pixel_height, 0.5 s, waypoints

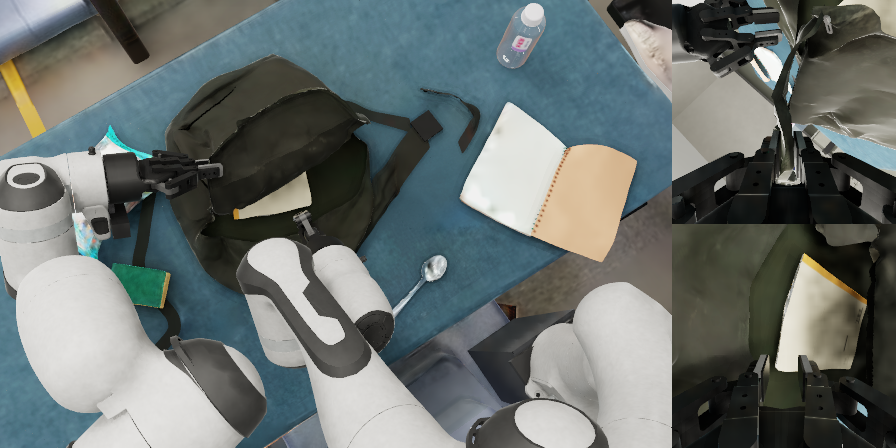R -54 1095 202, -30 77 57, -36 -64 67, 25. L -201 984 276, 92 33 20, -38 68 63, 11. Camera 1181, 0 98 19, 100 0 0

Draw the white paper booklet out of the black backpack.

R304225077498502499501 L209169197500500500489
